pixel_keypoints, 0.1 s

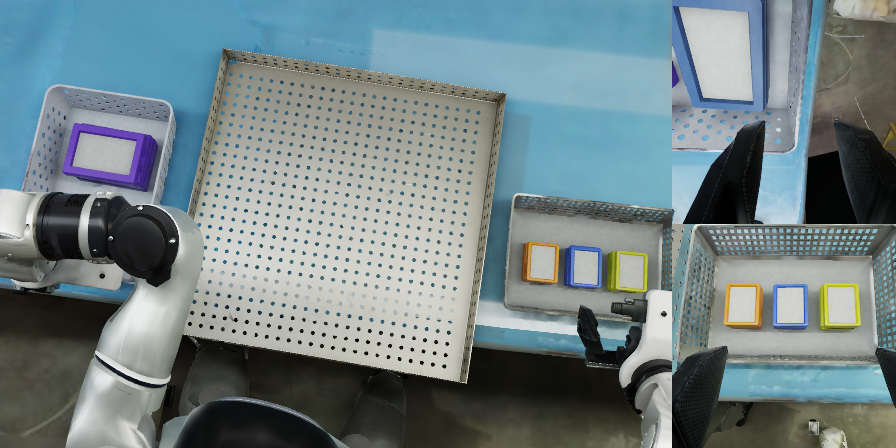R 330 106 822, 4 -46 89, 100 9 1, 85. L -335 52 853, -19 16 97, -14 97 -18, 38. Camera 966, 0 -19 -98

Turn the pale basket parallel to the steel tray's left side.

R820739500738630500827643500 L187541458203614460218508467
